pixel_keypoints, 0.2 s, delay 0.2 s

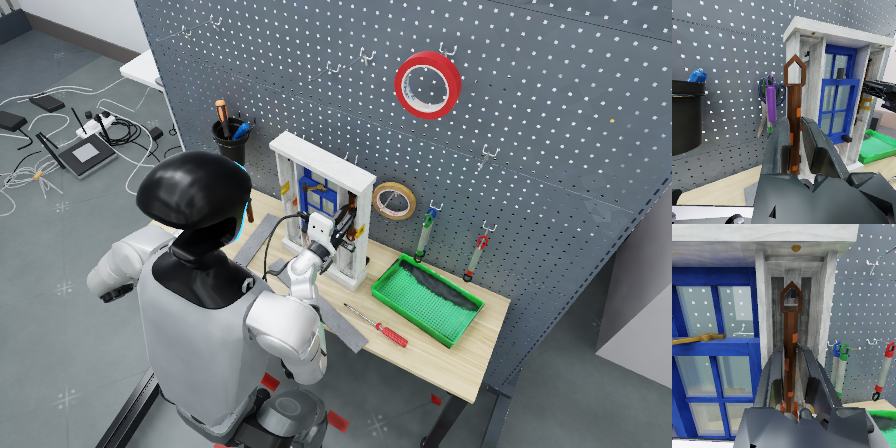R 31 -32 979, 58 -76 30, 80 46 -38, 14. L -212 -58 1051, 79 -58 19, 58 63 -52, 14. Camera 1014, 0 -64 -77

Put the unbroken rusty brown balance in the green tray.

R479545489508477485515484490 L377517499421475502418468497
